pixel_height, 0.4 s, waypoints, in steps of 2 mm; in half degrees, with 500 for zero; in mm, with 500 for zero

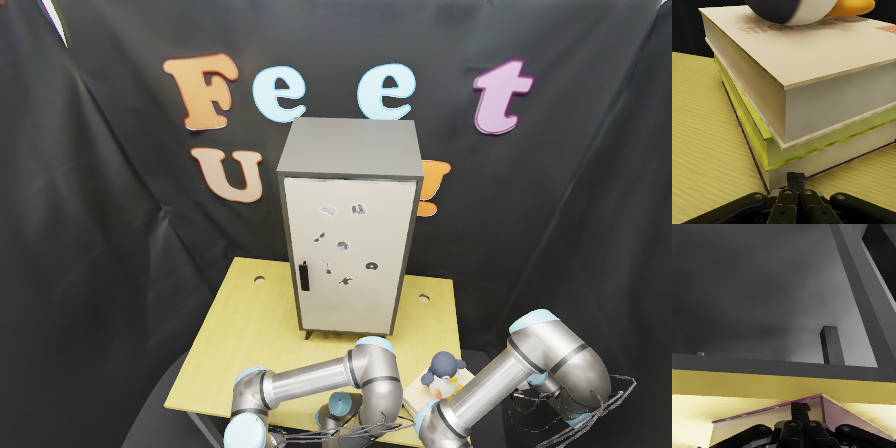R 545 1474 592, -79 62 2, -2 0 -100, 0. L 244 1476 533, 80 58 17, 21 0 -98, 0. Camera 1500, 0 68 73, 100 1 0

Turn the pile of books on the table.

R472390013500499500501 L401407012500498500501
